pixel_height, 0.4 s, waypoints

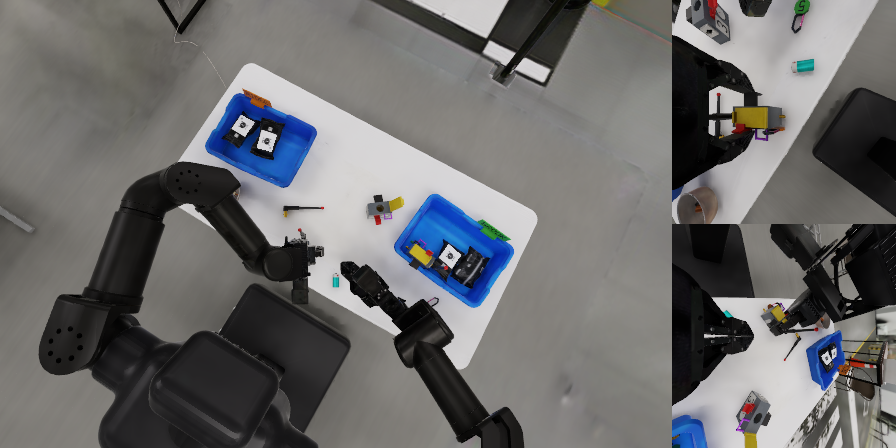R 24 1031 53, -51 70 49, 70 0 72, 0. L -101 1094 110, 0 98 20, -100 0 -1, 71. Camera 1152, 0 98 17, 100 0 0

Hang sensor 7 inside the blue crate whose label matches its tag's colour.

R345267121 L304244098500503501458
